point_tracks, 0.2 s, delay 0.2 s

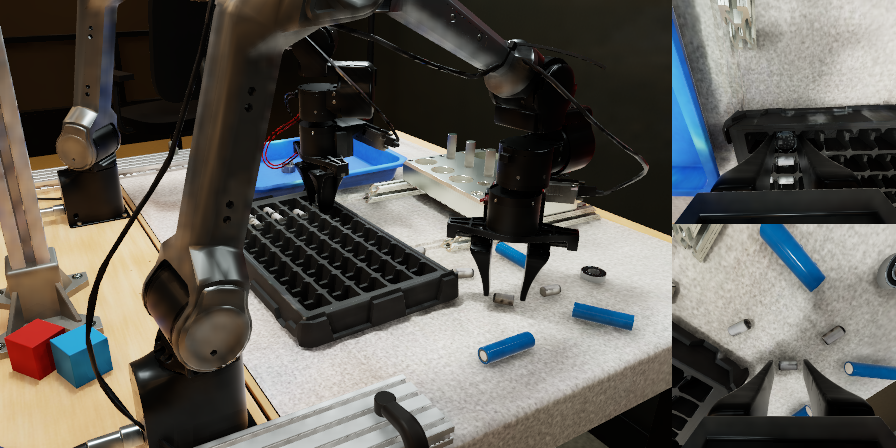R 204 75 713, 2 92 40, 95 10 -29, 35. L -24 -37 934, 2 91 41, 49 35 -80, 27. Camera 375, 0 -92 -40
0: (515.1, 193.3, 0.665)
1: (481.9, 283.6, 0.721)
2: (529.5, 289.7, 0.705)
10: (318.3, 125.7, 0.885)
11: (328.0, 205.0, 0.915)
12: (314.1, 195.7, 0.952)

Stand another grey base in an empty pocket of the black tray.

0: (512.9, 193.9, 0.667)
1: (479.5, 283.9, 0.723)
2: (527.7, 290.2, 0.706)
10: (318.0, 127.4, 0.887)
11: (326.1, 205.9, 0.919)
12: (314.4, 198.1, 0.951)
